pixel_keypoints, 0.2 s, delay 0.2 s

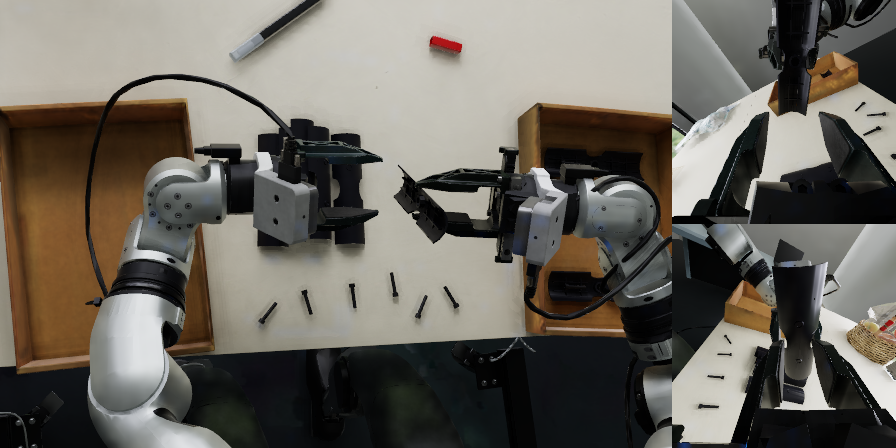R 80 -20 733, -100 -4 -5, 6 -94 -33, 25. L 29 -35 760, 97 -2 22, -6 94 34, 47. Camera 847, 21 -13 -97

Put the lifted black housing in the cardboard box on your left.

R722475500589493497591439502 L433434502555491506565395509
